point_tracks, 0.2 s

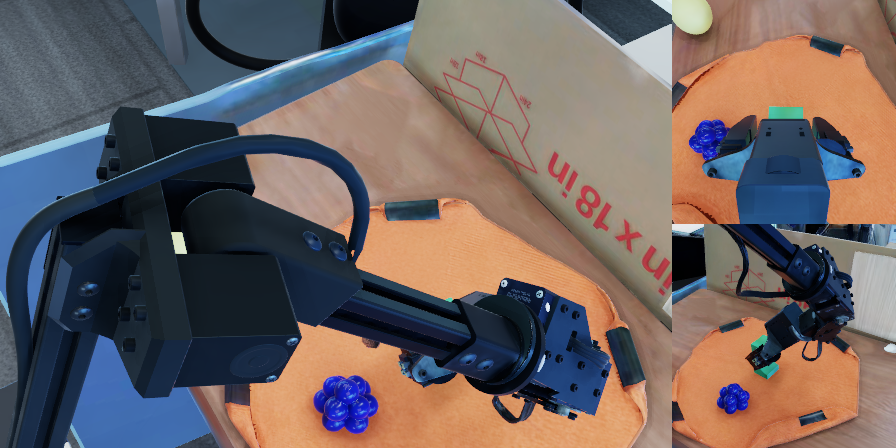R 78 81 621, -33 -3 94, 88 -36 30, 55. Camera 580, 0 -63 -78
0: (533.0, 365.4, 0.507)
1: (398.2, 356.0, 0.609)
2: (485.7, 314.8, 0.632)

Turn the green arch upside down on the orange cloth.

0: (533.3, 366.0, 0.507)
1: (400.7, 355.4, 0.610)
2: (484.3, 316.2, 0.631)
